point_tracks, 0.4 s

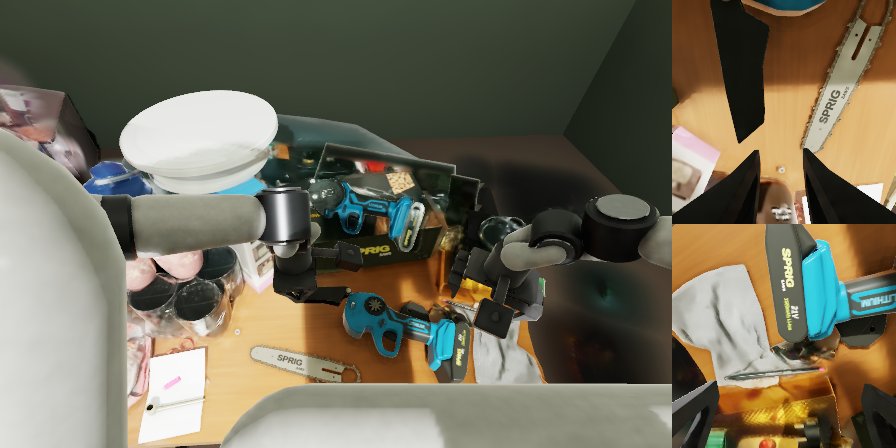R 251 137 571, -4 70 72, -88 -36 30, 89. L -67 122 598, 0 70 71, 9 71 -70, 28. Base. Camera 655, 0 -70 -72
0: (510.8, 260.7, 0.485)
1: (514.9, 318.1, 0.554)
2: (450.3, 290.3, 0.588)
10: (292.7, 248.4, 0.513)
11: (298.9, 303.3, 0.582)
12: (298.6, 280.8, 0.615)
base: (0.000, 0.000, 0.000)

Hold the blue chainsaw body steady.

0: (497.3, 280.3, 0.479)
1: (505.2, 335.3, 0.548)
2: (439.4, 309.3, 0.580)
10: (292.7, 248.4, 0.513)
11: (298.9, 303.5, 0.581)
12: (298.6, 280.7, 0.615)
